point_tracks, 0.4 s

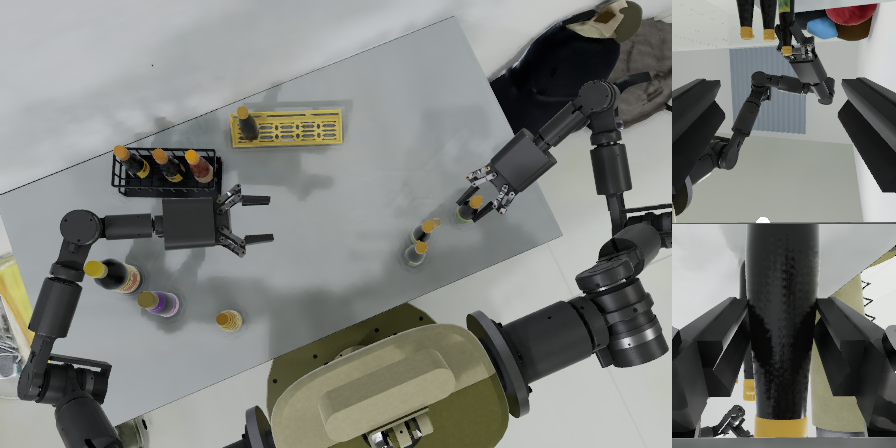R 294 -35 1429, -60 62 51, 66 74 -13, 35. L -132 -9 1282, 96 -5 26, -10 -98 18, 63. Camera 1503, 0 -18 -98
0: (510.9, 171.6, 1.368)
1: (462.0, 198.5, 1.433)
2: (479.3, 217.2, 1.426)
10: (206.3, 222.5, 1.251)
11: (266.7, 198.8, 1.290)
12: (270.3, 239.9, 1.275)

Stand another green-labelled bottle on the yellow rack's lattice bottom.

0: (512.0, 170.4, 1.360)
1: (468.3, 203.6, 1.422)
2: (474.6, 210.4, 1.420)
10: (206.4, 222.5, 1.251)
11: (266.7, 198.6, 1.290)
12: (270.3, 240.1, 1.275)
